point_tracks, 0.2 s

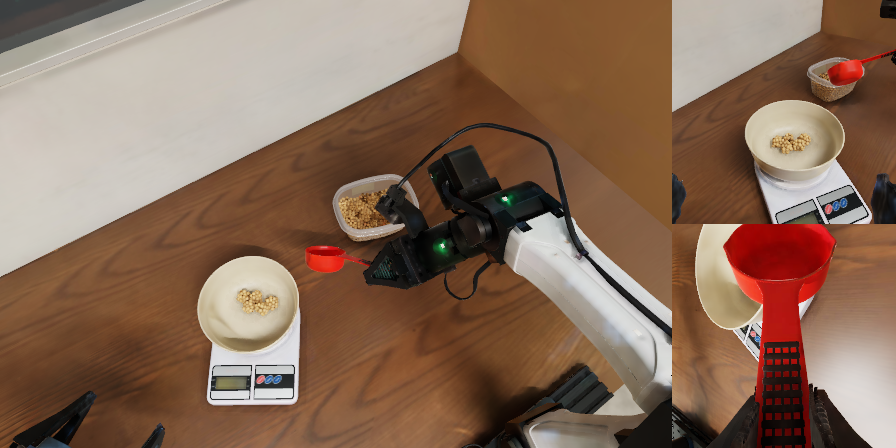R 60 74 637, -70 40 59, 60 -12 79, 20. L -242 221 483, 37 -67 64, 93 33 -18, 88. Camera 792, 0 -48 -88
0: (445.6, 243.8, 0.565)
1: (369.6, 277.2, 0.621)
2: (383.8, 271.5, 0.652)
10: (32.3, 544.2, 0.405)
11: (161.0, 441.4, 0.473)
12: (80.8, 401.6, 0.493)

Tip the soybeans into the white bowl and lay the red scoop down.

0: (470.5, 257.3, 0.580)
1: (396.5, 283.3, 0.646)
2: (401.6, 277.2, 0.661)
10: (32.4, 544.2, 0.405)
11: (161.2, 441.4, 0.473)
12: (80.8, 401.5, 0.493)
